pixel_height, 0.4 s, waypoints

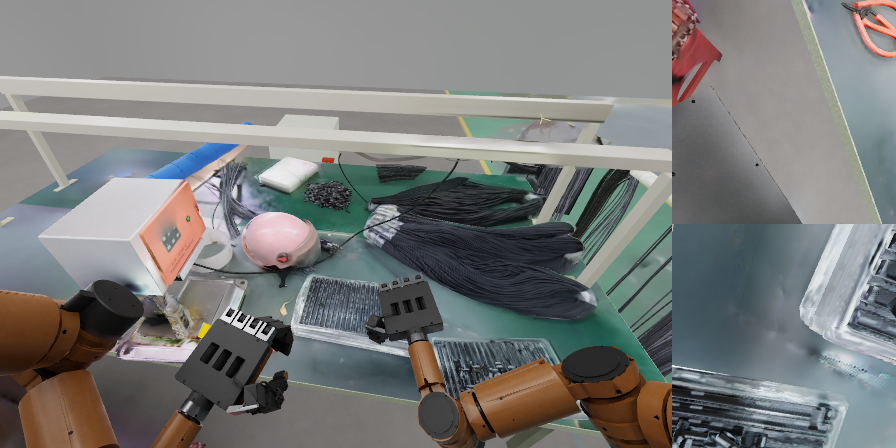R 158 719 467, 7 99 12, -52 14 -84, 23, tips -98 -80 143, -91 -106 142, -61 -116 142, -37 -90 42, -19 -109 35. L -118 628 301, 37 92 17, -17 -11 98, 41, tips -94 77 146, -98 118 149, -73 135 148, -37 90 43, -18 109 35. Base. Head 0 39. Camera 787, 0 63 78, 100 0 0

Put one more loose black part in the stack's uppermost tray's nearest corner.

R391318066500500500499t501500500i499499500m500500500r500500500l500500500 L282361159500500500499t500500500i500500500r500500500l500500500 B500500500
